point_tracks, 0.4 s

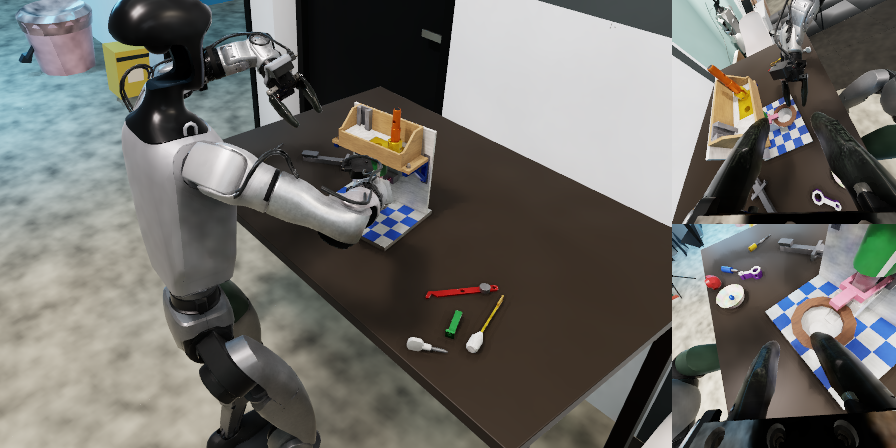R 26 -37 1228, -26 10 96, 94 -18 28, 35. L -61 -222 1209, 58 80 -15, -81 55 -23, 45. Camera 783, 0 -80 -60
0: (366.9, 198.2, 1.113)
1: (336.1, 208.5, 1.221)
2: (361.2, 203.9, 1.236)
10: (272.1, 69.3, 1.228)
11: (292.6, 122.2, 1.202)
12: (318.7, 106.2, 1.217)

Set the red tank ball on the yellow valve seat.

0: (369.2, 195.8, 1.112)
1: (339.1, 206.2, 1.221)
2: (363.9, 201.6, 1.235)
10: (247.8, 87.3, 1.219)
11: (261.0, 145.9, 1.265)
12: (288.5, 132.3, 1.262)
